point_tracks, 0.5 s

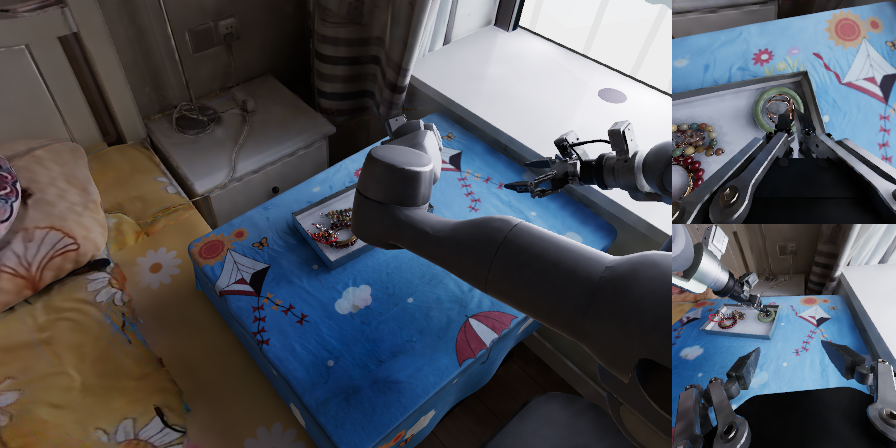R 387 -104 1055, -62 -3 79, 66 -56 50, 88. L 140 -99 1234, -5 17 98, 95 -31 10, 8. Camera 904, 0 -66 -75
0: (572.1, 172.7, 0.961)
1: (504.0, 188.7, 1.028)
2: (528.3, 162.9, 1.082)
10: (400.3, 171.3, 1.116)
11: (397.3, 182.7, 1.236)
12: (386.7, 186.1, 1.233)

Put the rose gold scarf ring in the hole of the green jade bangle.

10: (399.6, 175.4, 1.125)
11: (395.0, 186.8, 1.245)
12: (387.6, 189.2, 1.243)
